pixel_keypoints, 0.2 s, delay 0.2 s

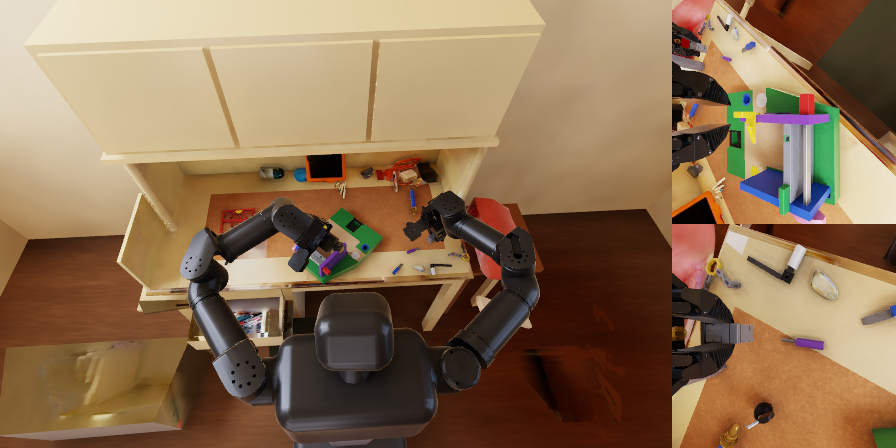R 382 44 1388, 24 43 87, -50 -71 49, 22. L 2 66 1241, 34 18 92, -73 -57 38, 21. Camera 1249, -1 -55 -83

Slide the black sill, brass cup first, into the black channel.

R599493492601517497597511489 L488521500495522502506535498
